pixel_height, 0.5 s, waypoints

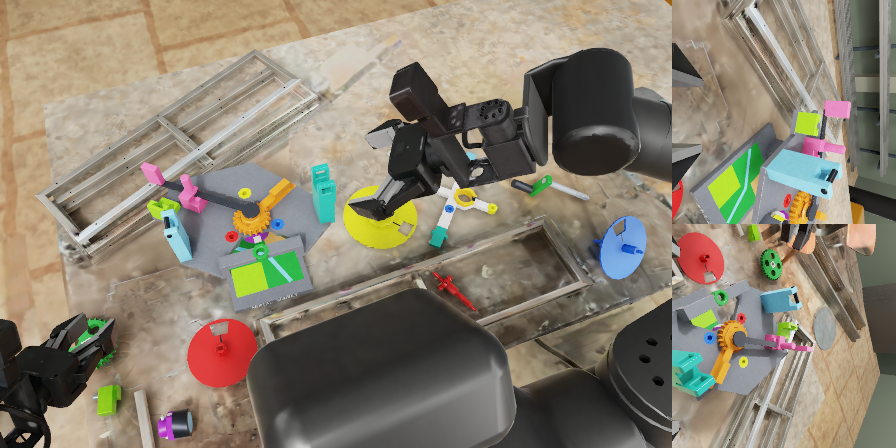R 24 550 410, -80 57 18, 22 0 98, 106. L -356 706 247, 22 48 85, 97 -10 -20, 44. Camera 877, 0 86 52, 100 0 0

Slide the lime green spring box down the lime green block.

R354176326500500500501 L091428058468457512503
